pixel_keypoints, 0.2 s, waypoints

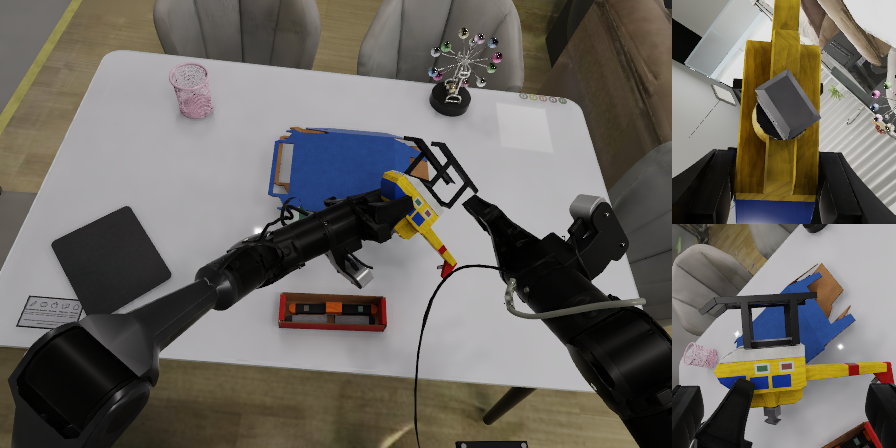R 194 12 552, -18 -44 88, 61 65 45, 84. L 85 -36 667, 86 -39 32, -45 -28 85, 40. Camera 814, 9 -51 -86

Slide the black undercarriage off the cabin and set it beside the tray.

R718596491641464488683549493 L496535447569486417577492465
